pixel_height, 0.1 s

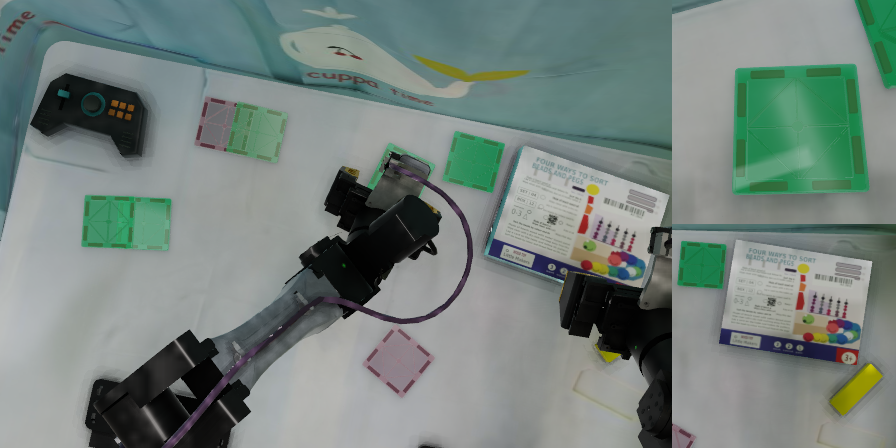R 309 784 -1, 9 89 46, 99 -2 -17, 93. L 79 1038 132, 25 77 59, 90 4 -43, 92. Camera 1087, 1 100 9, 100 -1 0

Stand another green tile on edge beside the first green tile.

R632291303 L392196047497503498501
